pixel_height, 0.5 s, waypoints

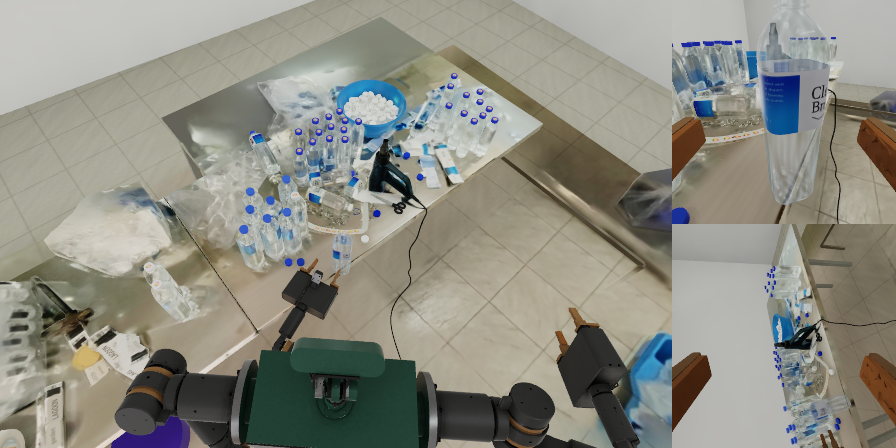R 512 835 276, 6 34 94, 0 94 -34, 72. L -19 1113 548, 46 8 88, 88 2 -47, 72. Camera 1275, 1 84 54, 100 -1 0

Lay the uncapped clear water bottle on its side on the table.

R567325440 L336275132499495499500
